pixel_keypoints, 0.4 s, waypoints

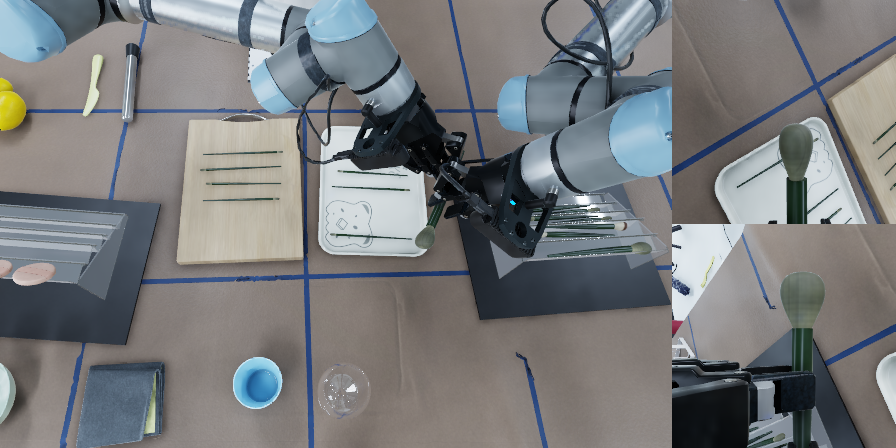R 177 -72 692, 58 58 57, -69 -2 72, 11. L 166 -28 666, -45 19 87, -78 -55 -28, 32. Camera 808, 6 -41 -91

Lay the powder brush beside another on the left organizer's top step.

R574354501615433506604434495 L664443512600468517608479504
